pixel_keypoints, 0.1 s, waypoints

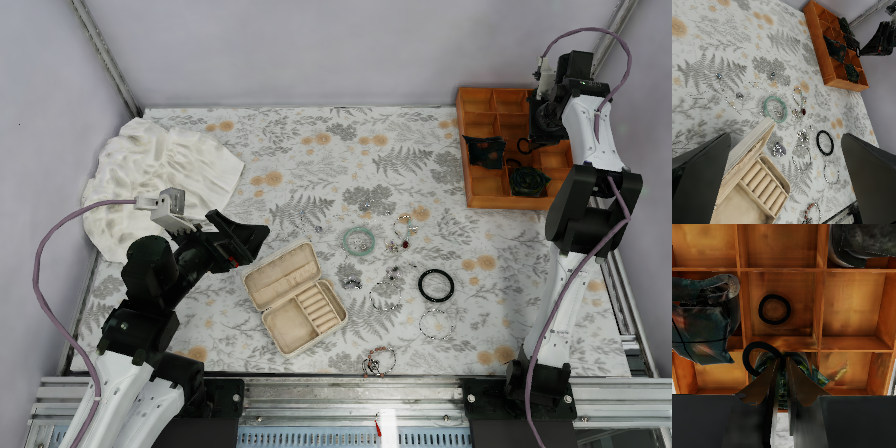R 440 -183 1087, 4 1 100, 100 2 -4, 6. L -160 14 841, 45 -65 61, 72 -14 -68, 92. Camera 971, -2 -51 -86

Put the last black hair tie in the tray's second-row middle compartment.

R712364539690373534699374534 L366587500428506500390518500
